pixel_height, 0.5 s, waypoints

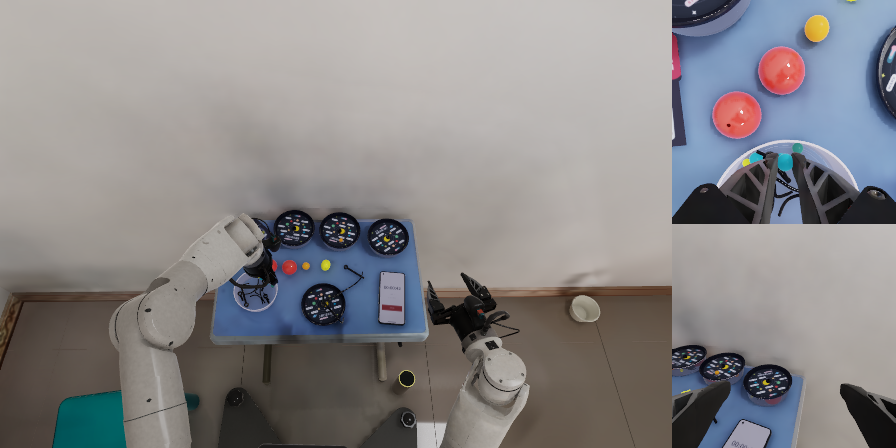R 280 952 388, -24 27 93, 97 -1 26, 82. L -172 1141 482, 17 99 3, 66 -9 -75, 11. Camera 1197, 2 87 50, 100 -2 0

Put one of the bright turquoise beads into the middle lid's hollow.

L315235085557469482493
